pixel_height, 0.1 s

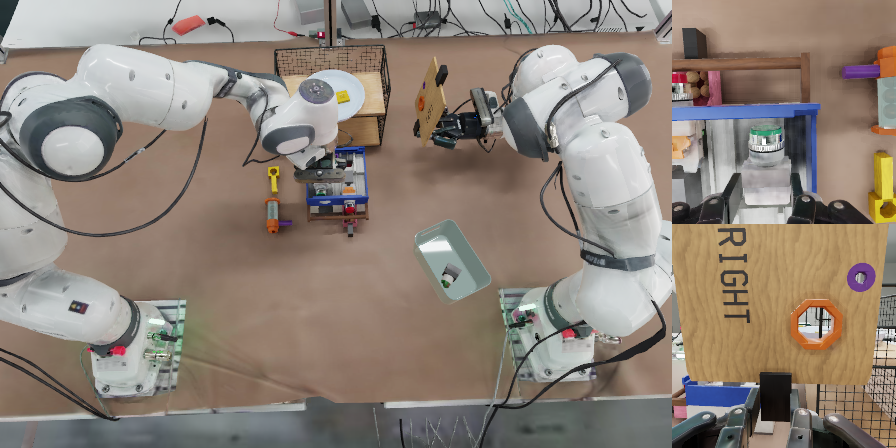R 228 918 693, -100 0 -7, -7 0 100, 26. L -49 964 564, -1 100 -1, -100 -1 -3, 39. Camera 1055, -1 91 40, 100 1 0

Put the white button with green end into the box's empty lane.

R420129137500500500474 L324179091502498499462
